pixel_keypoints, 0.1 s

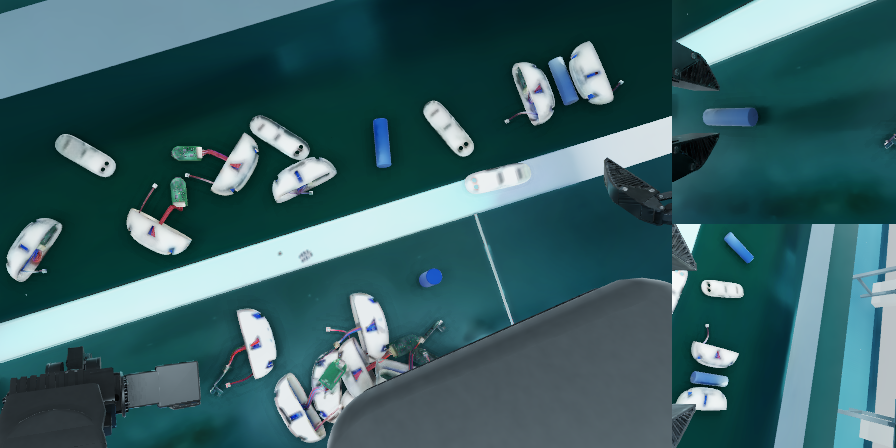R 340 -106 659, -43 -56 70, 84 -54 9, 108. L -322 212 746, -34 21 92, 12 98 -18, 42. Camera 837, 0 -16 -99

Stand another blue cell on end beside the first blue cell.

L256761529256792521253715521
